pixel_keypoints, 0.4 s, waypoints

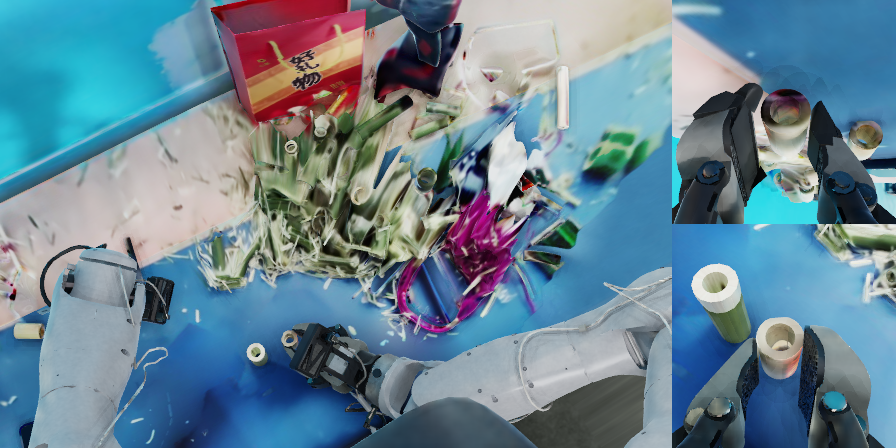R -62 176 1188, -82 -27 50, 44 -86 26, 23. L -395 116 1237, -39 11 92, -17 97 -19, 23. Camera 1246, 0 -30 -96

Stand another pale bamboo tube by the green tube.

R524723517455690519461673514 L258633466263635478264615472
